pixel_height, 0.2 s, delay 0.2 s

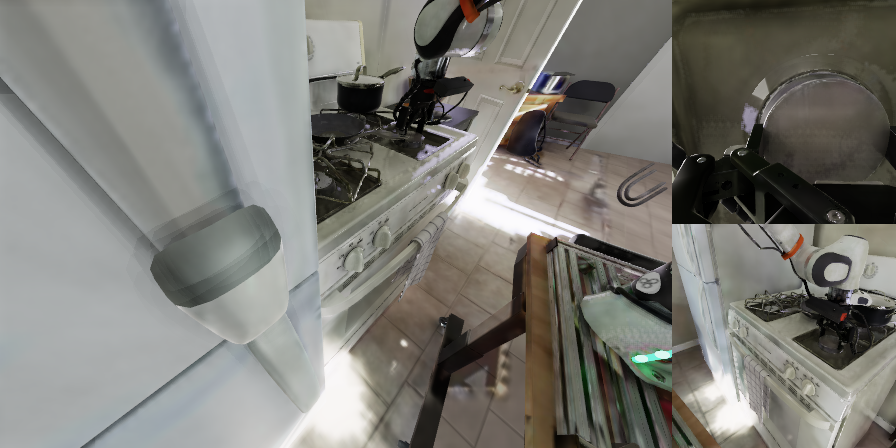R 251 277 695, -1 100 -1, -78 -1 -63, 87. Camera 276, 2 70 72, 100 -2 0

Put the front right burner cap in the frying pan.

R410138002500500499460
